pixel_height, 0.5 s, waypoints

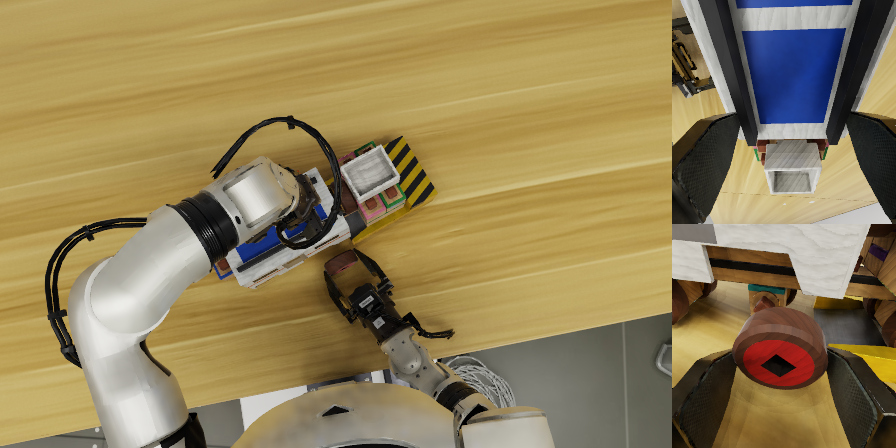R 11 861 107, -55 23 80, 79 -15 59, 53. L -37 718 168, 22 97 14, -48 -2 88, 64. Camera 894, 0 98 20, 100 0 0

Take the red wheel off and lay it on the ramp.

R355261036500501501460 L307207174500500501459
